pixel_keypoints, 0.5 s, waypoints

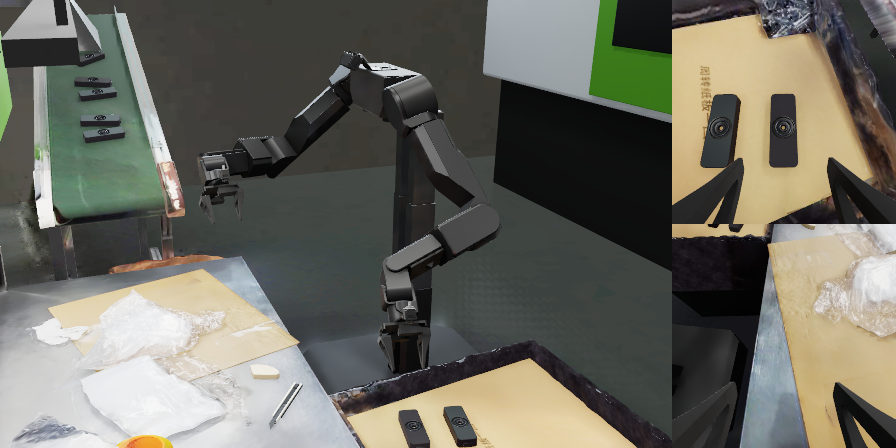R -305 -17 1980, 29 89 -36, -91 14 -39, 74. L 160 313 1578, 10 90 -42, -99 5 -13, 65. Base. Camera 860, 0 -94 -34

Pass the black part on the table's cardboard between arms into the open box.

done
